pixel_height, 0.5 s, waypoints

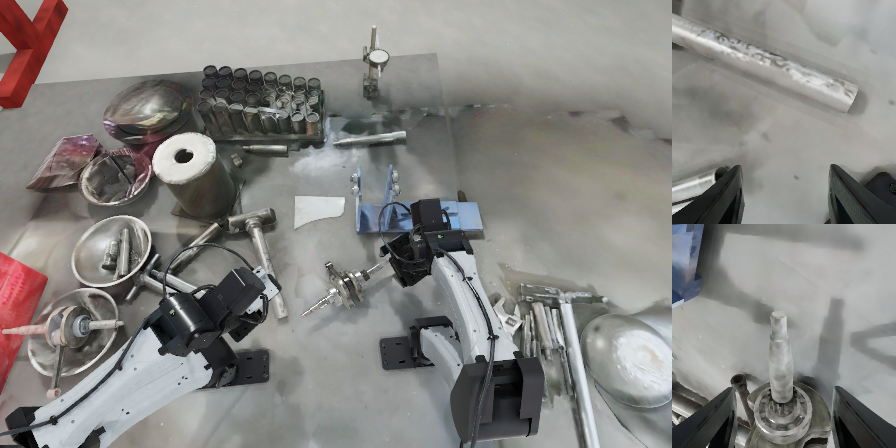R 111 780 316, -36 90 24, 49 40 -77, 54. L -208 754 212, 7 91 41, 67 26 -70, 51. Camera 873, -2 88 48, 100 2 0

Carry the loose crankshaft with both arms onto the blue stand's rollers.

R390263093500500500501 L306318098513522510505
